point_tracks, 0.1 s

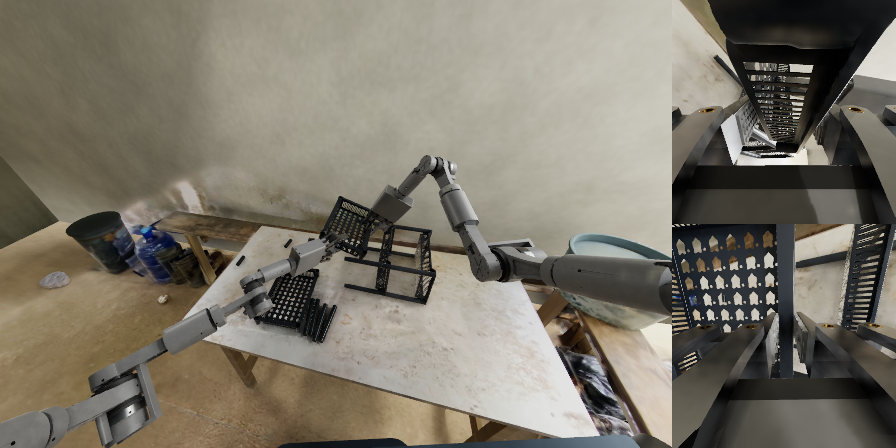R 126 22 850, -36 56 75, 87 48 6, 15. L 19 62 777, 72 -24 65, 32 -72 -62, 43. Base. Camera 748, -2 -81 -59
0: (386.9, 210.4, 0.761)
1: (365.9, 227.6, 0.849)
2: (373.9, 232.0, 0.851)
10: (314.0, 254.0, 0.699)
11: (344.8, 236.0, 0.757)
12: (338.7, 248.4, 0.796)
base: (0.000, 0.000, 0.000)

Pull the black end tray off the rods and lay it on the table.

0: (386.8, 210.3, 0.761)
1: (367.5, 228.5, 0.850)
2: (372.2, 231.1, 0.851)
10: (314.5, 253.6, 0.698)
11: (343.3, 240.1, 0.769)
12: (341.3, 244.0, 0.781)
